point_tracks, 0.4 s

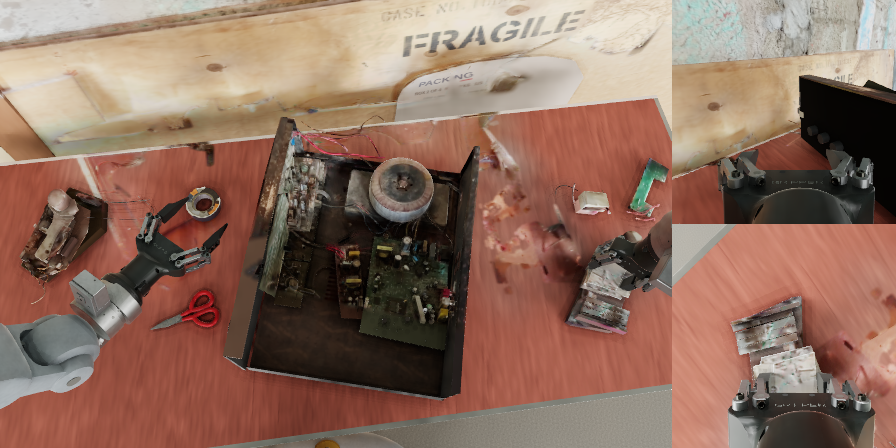R 458 91 917, -6 34 94, -81 -57 15, 52. L -216 -19 886, 54 -65 53, 83 53 -20, 82. Camera 914, 1 -37 -93
0: (645.7, 257.6, 0.805)
1: (621.8, 289.3, 0.912)
2: (584.8, 265.0, 0.923)
10: (152.9, 262.7, 0.823)
11: (229.6, 228.8, 0.875)
12: (181.8, 196.7, 0.896)

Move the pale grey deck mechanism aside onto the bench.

0: (645.6, 256.8, 0.804)
1: (631.5, 295.3, 0.909)
2: (574.2, 257.5, 0.925)
10: (153.0, 262.7, 0.822)
11: (220.3, 223.0, 0.880)
12: (190.9, 202.5, 0.891)
